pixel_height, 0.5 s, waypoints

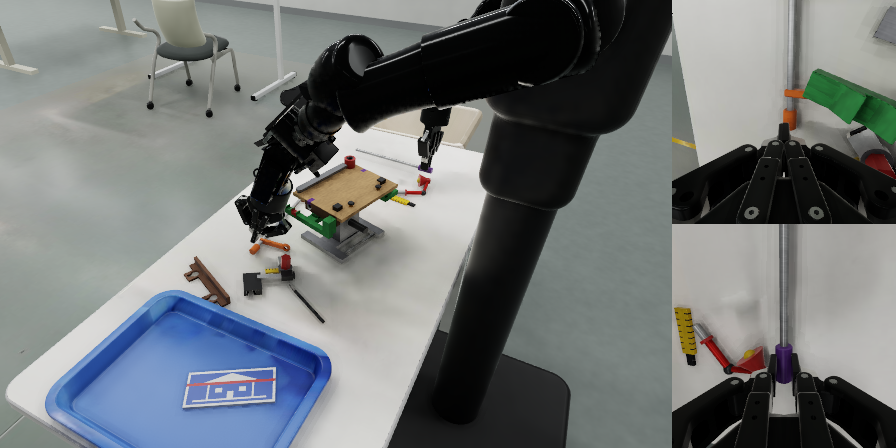R 250 633 1117, -9 98 -17, 52 19 83, 16. L -170 631 793, -33 93 15, 85 36 -37, 0. Camera 677, 0 60 80, 100 -1 0

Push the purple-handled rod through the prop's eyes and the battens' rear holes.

R426165044500500500484 L255237047500500500530
